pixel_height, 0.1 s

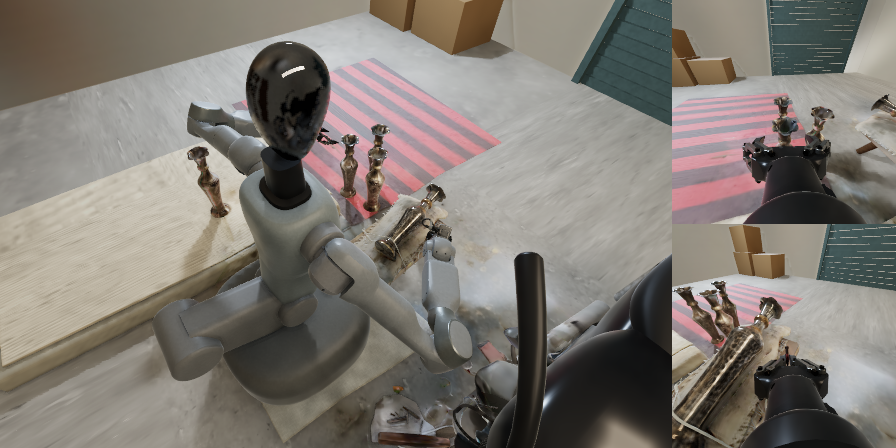R 419 1133 870, 28 61 74, 94 0 -35, 8. L -14 1054 1391, 75 52 41, 48 0 -88, 96. Camera 1479, 0 78 63, 100 0 0

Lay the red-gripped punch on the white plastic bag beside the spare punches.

R440242311504513504492 L333137425500500500501
